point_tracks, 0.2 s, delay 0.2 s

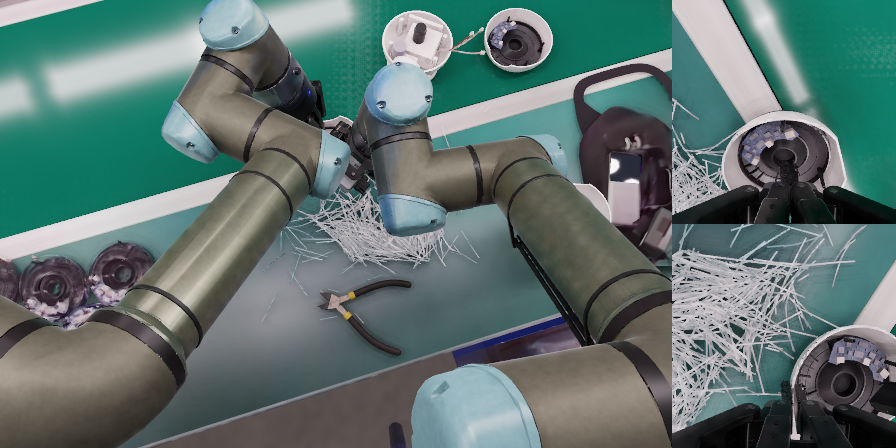R 37 -94 1026, -13 18 98, -77 -64 1, 5. L -22 -139 1016, 34 32 89, 18 -95 27, 0. Camera 1000, 0 -28 -96
0: (372.5, 144.5, 0.909)
1: (364.6, 171.3, 1.025)
2: (353.0, 161.7, 1.026)
10: (292.8, 102.1, 0.910)
11: (323.5, 132.8, 1.019)
12: (321.2, 144.0, 1.013)

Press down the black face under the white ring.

0: (372.5, 144.3, 0.909)
1: (367.6, 173.5, 1.025)
2: (350.2, 159.1, 1.026)
10: (292.7, 102.1, 0.910)
11: (323.5, 132.7, 1.019)
12: (321.2, 143.9, 1.013)
